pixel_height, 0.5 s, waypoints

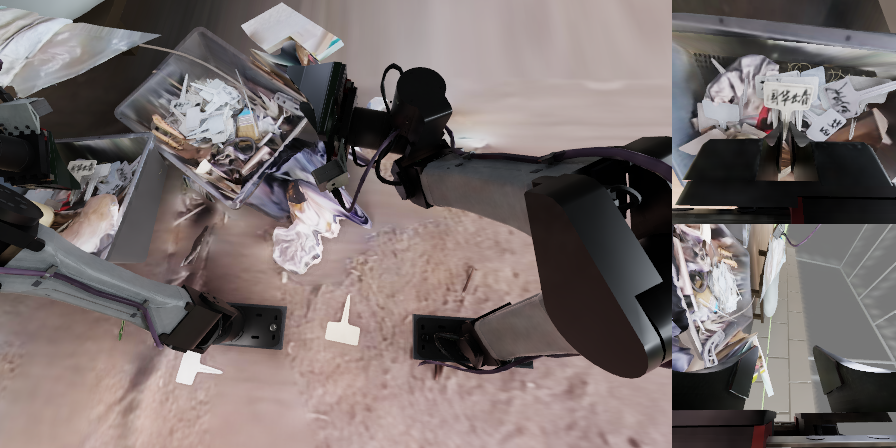R -75 356 322, -97 -2 23, -2 -99 -16, 87. L -571 493 248, -3 95 30, 100 1 7, 9. Camera 573, -5 95 29, 100 5 0

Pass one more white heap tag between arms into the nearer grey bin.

R301094220501500501501 L070187076500496499515
